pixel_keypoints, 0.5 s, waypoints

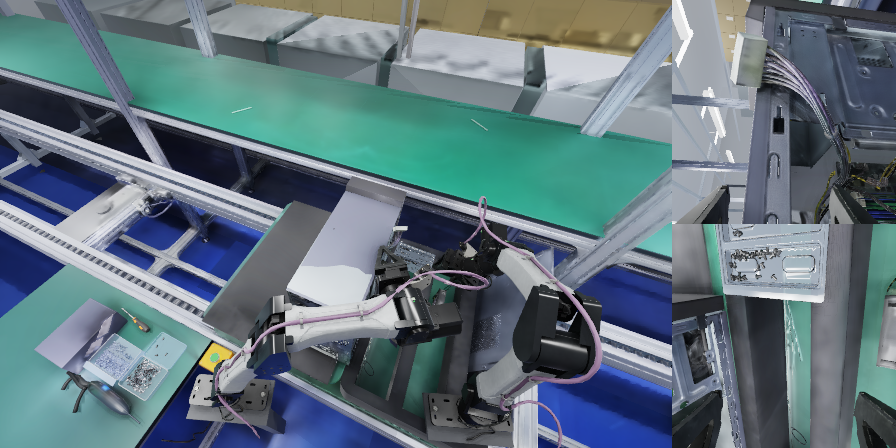R 339 153 875, -43 31 85, 76 64 15, 69. L 111 80 657, -14 -71 68, 11 68 73, 51. Camera 890, 1 -64 -77

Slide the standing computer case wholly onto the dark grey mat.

R640563500596559499618587501 L566743317568659351572632333
